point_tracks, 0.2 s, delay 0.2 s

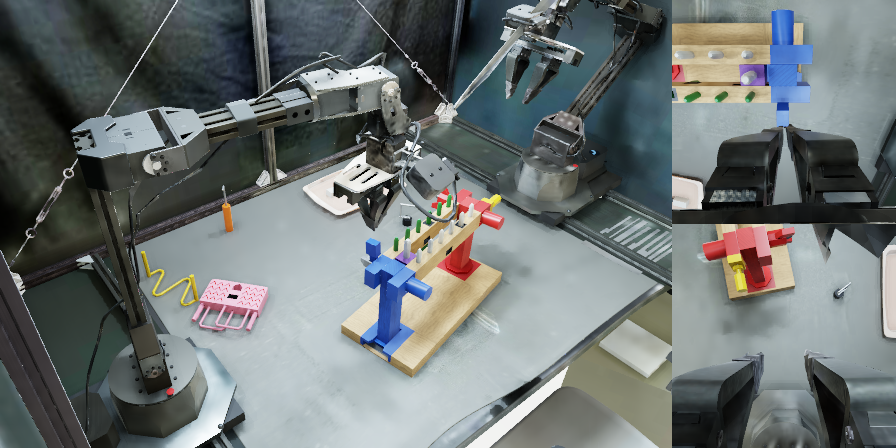R 340 -239 1061, -36 88 30, -62 -47 63, 28. L 57 -3 861, 1 80 60, -65 46 -60, 0. Camera 755, 0 -80 -60
0: (549.0, 32.8, 1.025)
1: (529.1, 100.3, 1.046)
2: (508.1, 92.0, 1.076)
10: (376.0, 152.2, 0.789)
11: (369.4, 224.8, 0.855)
12: (377.5, 218.7, 0.867)

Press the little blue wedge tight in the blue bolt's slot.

0: (545.5, 35.6, 1.023)
1: (526.4, 103.5, 1.047)
2: (505.6, 95.0, 1.077)
10: (377.2, 158.6, 0.795)
11: (369.8, 230.0, 0.861)
12: (377.8, 223.9, 0.873)
